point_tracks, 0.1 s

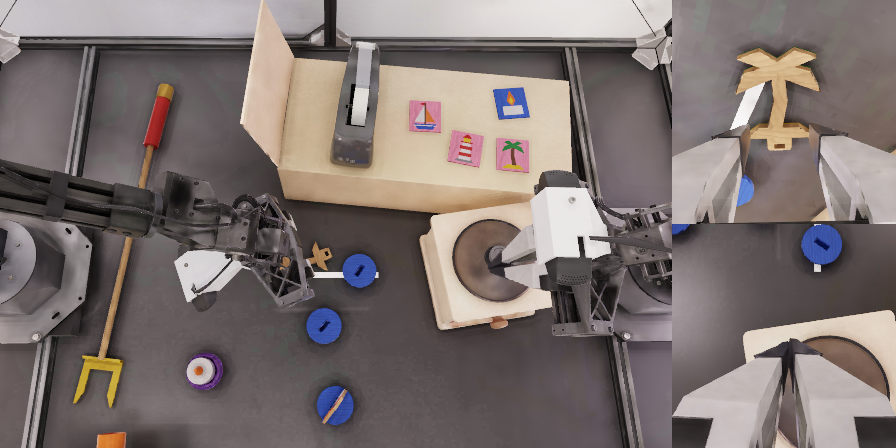R 188 47 558, -58 24 78, -1 -96 29, 0. L -62 53 768, 20 20 96, -38 -89 26, 33. Camera 795, 1 -30 -95
0: (621.9, 243.8, 0.465)
1: (510.8, 276.5, 0.555)
2: (508.8, 258.3, 0.561)
10: (267.8, 247.4, 0.653)
11: (288.2, 243.8, 0.775)
12: (300.7, 275.8, 0.761)

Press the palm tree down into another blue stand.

0: (621.7, 243.7, 0.465)
1: (510.8, 276.4, 0.556)
2: (508.8, 258.3, 0.561)
10: (275.3, 247.3, 0.667)
11: (294.6, 243.8, 0.788)
12: (307.1, 274.9, 0.775)
